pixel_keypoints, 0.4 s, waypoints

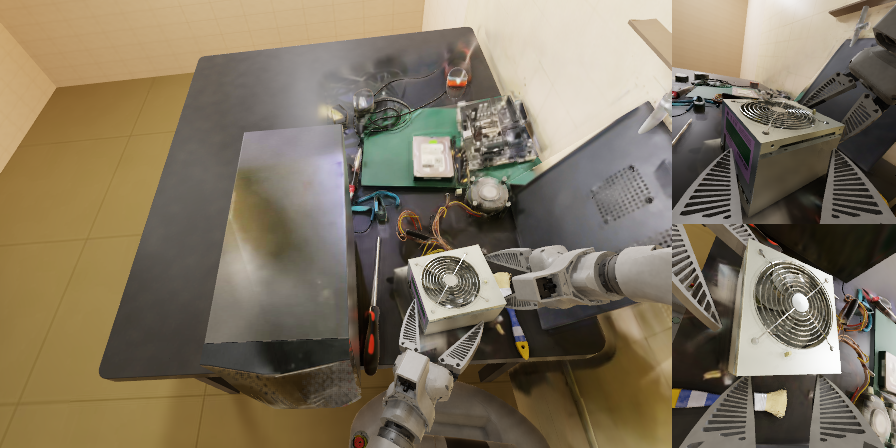R 328 113 730, -27 17 95, -21 -97 12, 82. L 221 183 713, 50 -61 61, 85 20 -50, 120. Camera 768, -10 -55 -83

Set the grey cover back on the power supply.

R701586506660622505647553503 L592714502649656500582621499
